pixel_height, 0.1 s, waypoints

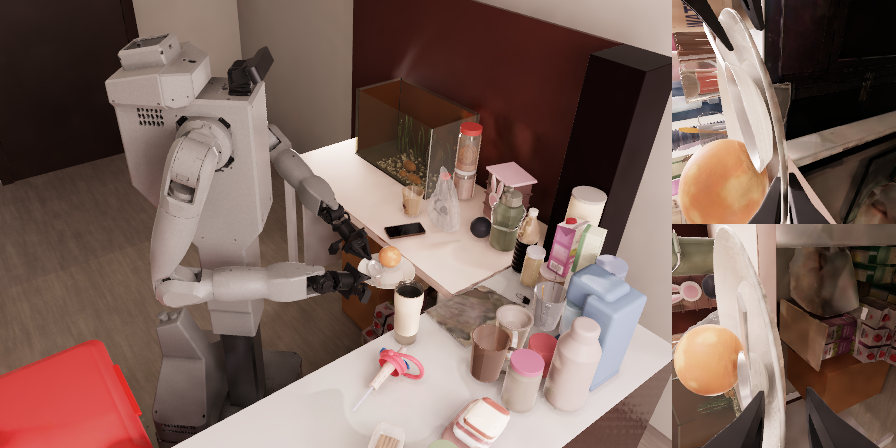R 100 1260 1508, 72 45 53, -37 89 -27, 25. L 111 1256 1628, 59 45 -67, -31 89 33, 5. Camera 1341, 0 56 83, 100 0 0

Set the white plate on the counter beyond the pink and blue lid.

R366281081501500500475 L368258084500500500495
